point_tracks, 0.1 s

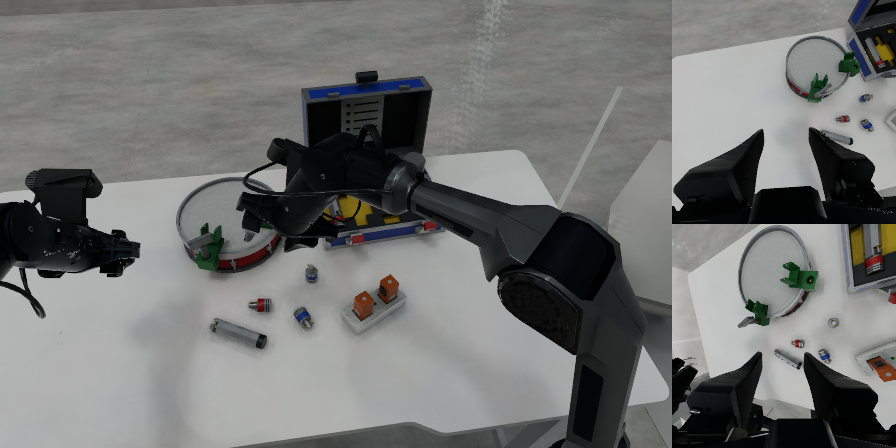R -98 20 699, -45 43 78, 89 32 34, 51. L -321 43 647, 0 15 99, 100 1 0, 56. Camera 723, 2 -65 -76
0: (302.7, 200.4, 0.605)
1: (248.7, 230.0, 0.687)
2: (292.8, 244.6, 0.711)
10: (55.3, 245.9, 0.528)
11: (133.8, 254.8, 0.647)
12: (79.0, 254.3, 0.647)

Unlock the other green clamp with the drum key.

0: (275.8, 204.3, 0.608)
1: (225.8, 230.1, 0.693)
2: (275.0, 236.2, 0.725)
10: (34.7, 254.8, 0.515)
11: (122.9, 261.2, 0.632)
12: (68.8, 255.3, 0.637)
